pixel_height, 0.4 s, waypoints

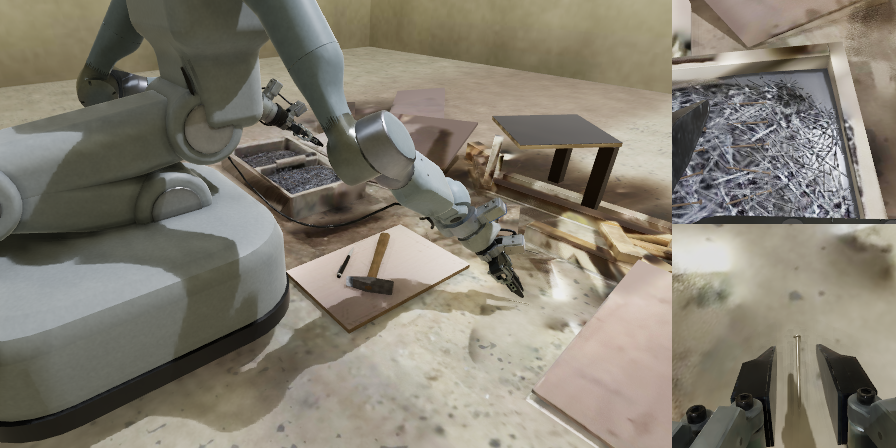R 443 649 806, 64 74 -18, -31 4 -95, 23. L -67 459 1350, 68 61 41, 50 3 -87, 101. Camera 685, 0 50 87, 100 0 0

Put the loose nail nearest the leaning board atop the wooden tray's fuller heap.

R523299014500501500501
